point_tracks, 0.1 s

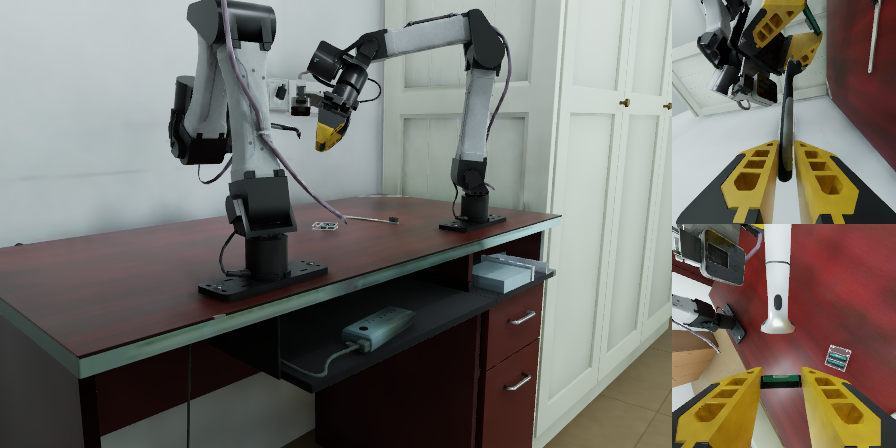R -31 -172 1135, -41 86 -32, -9 31 95, 37. L -166 -209 1133, 67 -22 71, -10 92 38, 14. Camera 232, 0 -98 -18
0: (344.0, 96.8, 1.173)
1: (321.9, 135.5, 1.108)
2: (320.2, 147.8, 1.162)
10: (208.2, 129.3, 1.048)
11: (256.1, 131.9, 1.139)
12: (256.9, 115.9, 1.126)

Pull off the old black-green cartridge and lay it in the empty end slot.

0: (344.0, 96.8, 1.173)
1: (321.7, 136.8, 1.114)
2: (320.4, 146.6, 1.157)
10: (208.2, 129.3, 1.048)
11: (256.3, 128.7, 1.137)
12: (256.7, 119.2, 1.129)
